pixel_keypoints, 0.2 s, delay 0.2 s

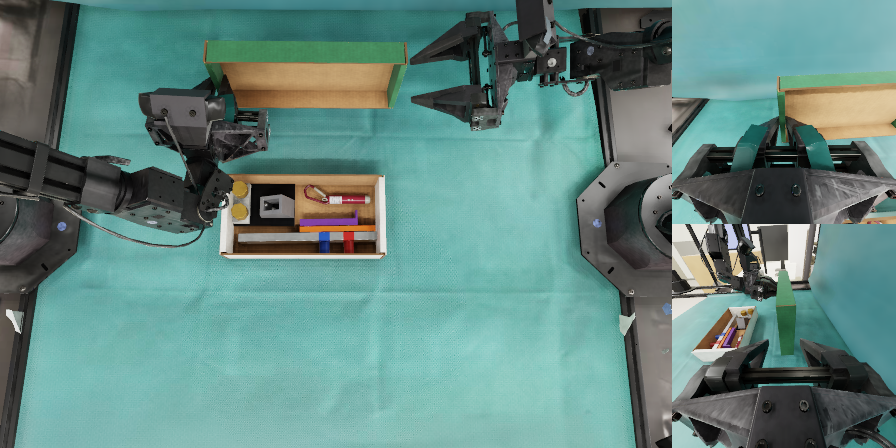R 114 -200 628, -97 5 22, 1 -97 23, 54. L -163 -195 633, 5 -89 45, 100 5 0, 8. Camera 684, 2 -20 -98

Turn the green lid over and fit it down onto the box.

R657264509568318508566244510 L368397500390291500376290500
